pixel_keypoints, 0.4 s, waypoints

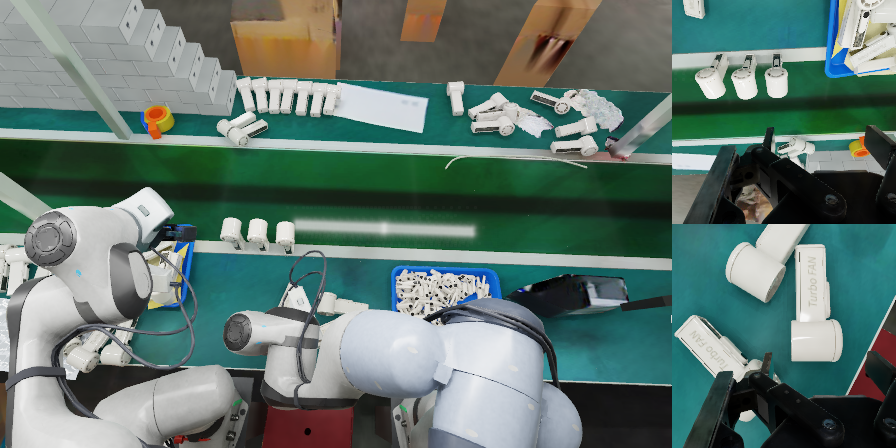R -92 308 988, 28 31 91, 43 81 -40, 88. L -364 15 797, -1 -1 100, -100 -6 -1, 85. Camera 1114, 2 -45 -89

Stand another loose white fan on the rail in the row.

R458670567467647558481699560 L308513500315508500359512500
